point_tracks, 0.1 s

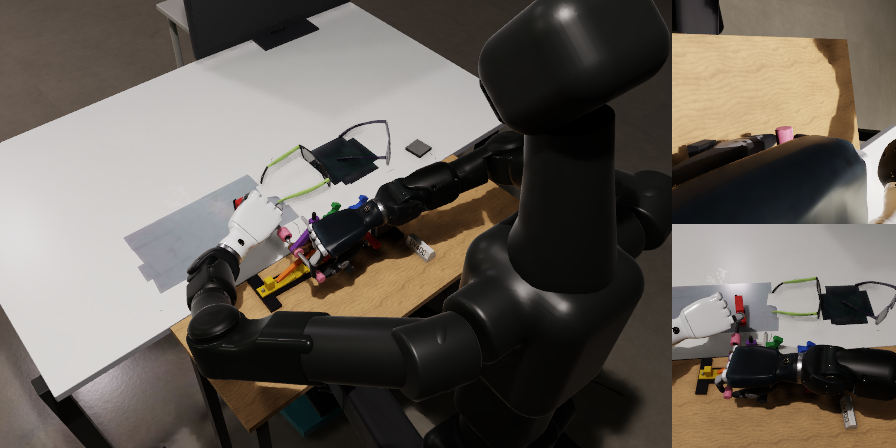R -32 102 1222, -32 92 23, -75 -9 -66, 15, tips -31 90 169, -32 131 176, -33 99 117, -52 101 114, -69 103 109. L -142 -20 1327, 1 -23 97, 70 -69 -17, 14, tips -7 92 172, -7 131 183, 6 98 122, 25 101 123, 44 103 122. Camera 1054, 0 -68 -74
0: (339.3, 219.3, 1.194)
1: (326.2, 277.4, 1.233)
2: (312.1, 276.7, 1.210)
3: (-0.031, 0.090, 0.169)
4: (-0.032, 0.131, 0.176)
5: (-0.033, 0.099, 0.117)
6: (-0.052, 0.101, 0.114)
7: (-0.069, 0.103, 0.109)
10: (260.4, 227.7, 1.211)
11: (273.3, 208.4, 1.324)
12: (262.0, 219.9, 1.330)
13: (-0.007, 0.092, 0.172)
14: (-0.007, 0.131, 0.183)
15: (0.006, 0.098, 0.122)
16: (0.025, 0.101, 0.123)
17: (0.044, 0.103, 0.122)

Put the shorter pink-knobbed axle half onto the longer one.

0: (339.9, 220.0, 1.193)
1: (323.5, 277.7, 1.228)
2: (315.5, 277.3, 1.215)
3: (-0.031, 0.089, 0.169)
4: (-0.032, 0.130, 0.175)
10: (259.4, 228.8, 1.209)
11: (270.9, 213.3, 1.325)
12: (264.4, 220.1, 1.328)
